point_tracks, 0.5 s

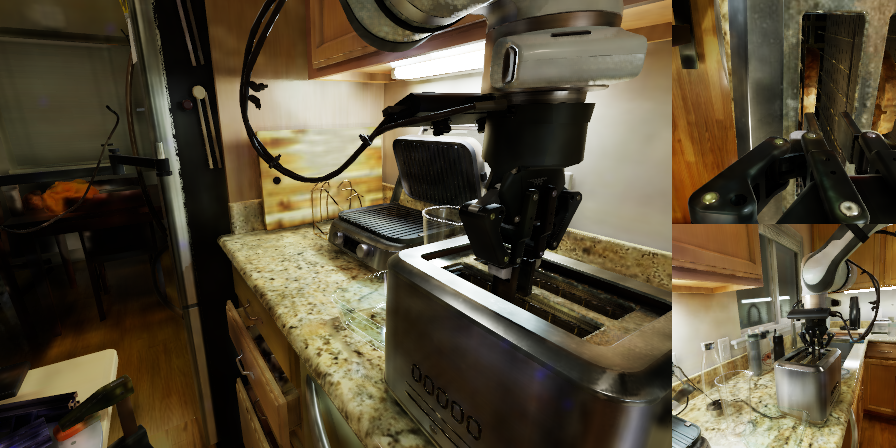R 167 57 323, 2 95 30, 89 -15 44, 20. Camera 351, -2 -95 -30
0: (530.5, 156.1, 0.287)
1: (497.2, 289.1, 0.314)
2: (525.0, 279.3, 0.332)

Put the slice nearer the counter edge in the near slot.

0: (518.5, 45.2, 0.272)
1: (468.2, 197.7, 0.291)
2: (527.7, 187.3, 0.326)
